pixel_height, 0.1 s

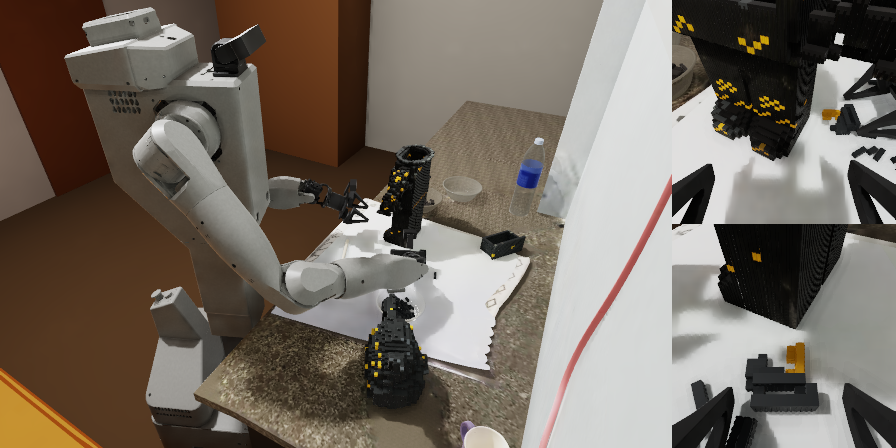R 246 941 1171, 5 50 87, 100 1 -6, 74. L 107 842 1302, 92 38 -6, -7 2 -100, 89. Camera 964, 0 56 83, 100 0 0

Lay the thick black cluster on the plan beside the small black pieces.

R405257021501500500458 L365213122500500500500
